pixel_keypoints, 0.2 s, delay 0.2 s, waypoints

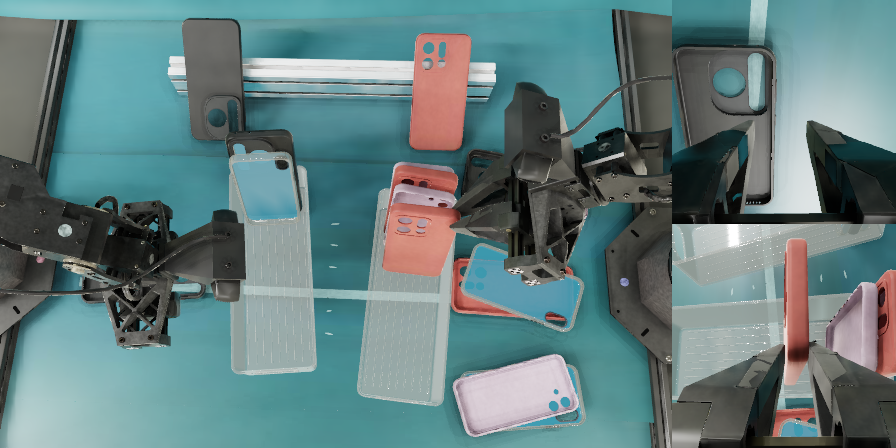R 131 -7 611, -71 22 67, 13 -89 44, 11. L -197 75 701, 6 31 95, 7 95 -31, 28. Camera 790, -2 -28 -96

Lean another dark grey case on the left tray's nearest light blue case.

R729448537621505537621480528 L292562526326626524327561523
